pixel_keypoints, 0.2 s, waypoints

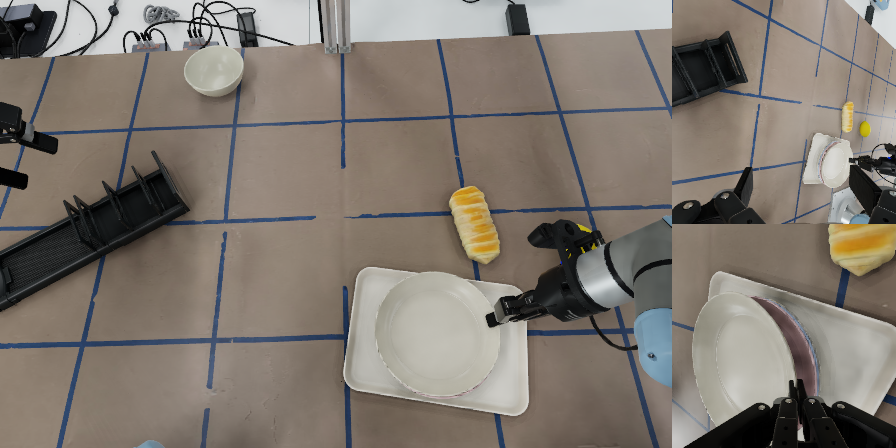R 256 153 698, -47 44 76, 87 7 49, 4. L -368 -73 543, 63 22 75, 76 -41 -51, 88. Camera 785, -4 -42 -91

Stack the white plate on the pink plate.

R718612521651647520659646517 L110358501227381500192443500
